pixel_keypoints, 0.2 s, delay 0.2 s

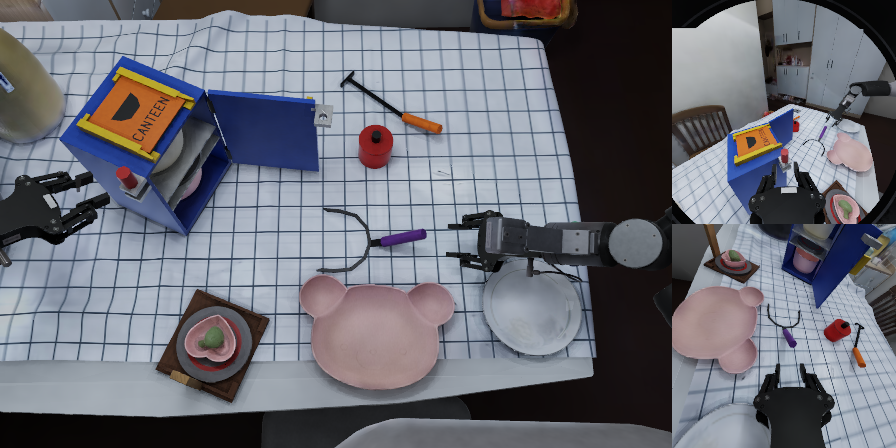R 187 26 842, -72 0 69, 10 -99 10, 35. L -300 -40 666, 72 -40 57, 63 72 -29, 32. Camera 856, 0 -37 -93

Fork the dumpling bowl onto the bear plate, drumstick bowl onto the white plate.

R668496501593542488595488505 L151512500267476499244427501
